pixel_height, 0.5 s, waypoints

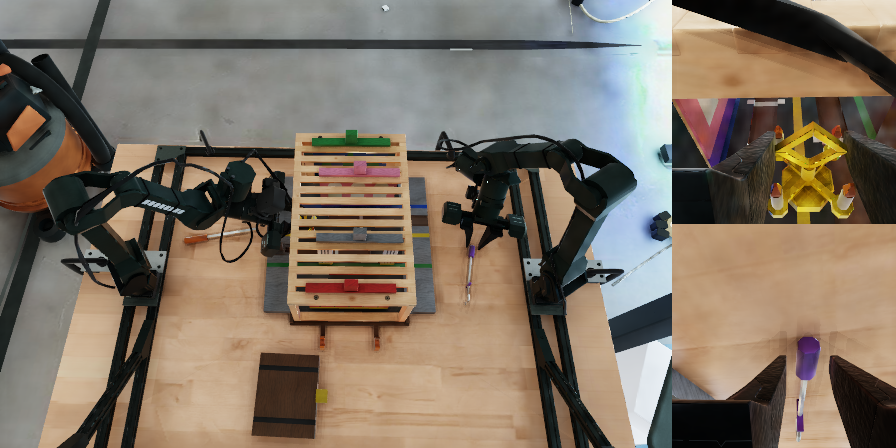R 330 1022 407, -12 86 -49, 98 1 -22, 24. L -72 942 435, 90 43 -1, -1 0 -100, 37. Camera 1047, 0 91 41, 100 0 0

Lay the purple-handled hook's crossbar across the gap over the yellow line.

R473247018500500500499 L304220105500500500495
